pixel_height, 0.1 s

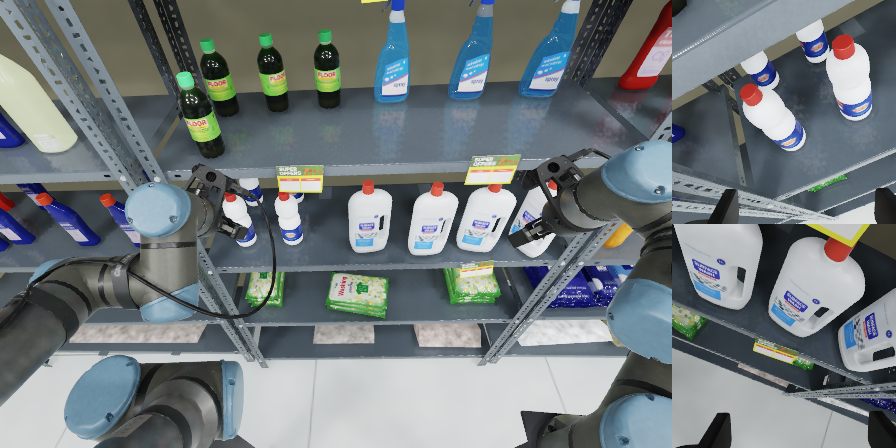R 386 535 449, 7 88 48, 91 -25 33, 88. L -291 534 509, -9 75 65, 89 36 -29, 88. Camera 1227, -4 74 67, 100 5 0

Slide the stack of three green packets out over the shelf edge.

R527235678500496498500 L226225680501502503500
